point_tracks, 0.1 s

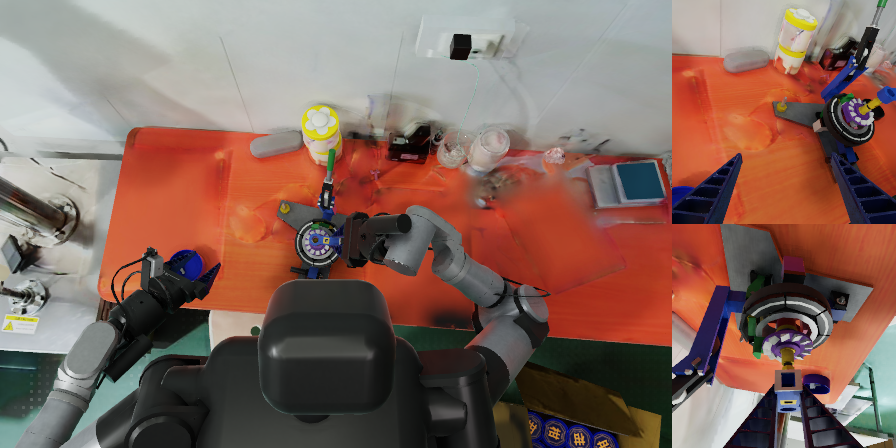R -3 42 1082, -45 4 89, -9 99 -10, 20. L -306 83 1058, 53 -59 60, 84 31 -44, 79. Camera 1244, 0 -31 -95
0: (359.8, 240.9, 0.976)
1: (335.4, 233.1, 1.084)
2: (333.9, 249.8, 1.081)
10: (166.0, 295.1, 0.985)
11: (220.4, 267.1, 1.036)
12: (190.0, 252.5, 1.079)

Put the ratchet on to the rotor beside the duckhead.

0: (359.6, 241.3, 0.977)
1: (334.9, 237.8, 1.085)
2: (334.1, 246.1, 1.083)
10: (165.9, 295.0, 0.985)
11: (220.4, 267.2, 1.036)
12: (189.8, 252.5, 1.080)
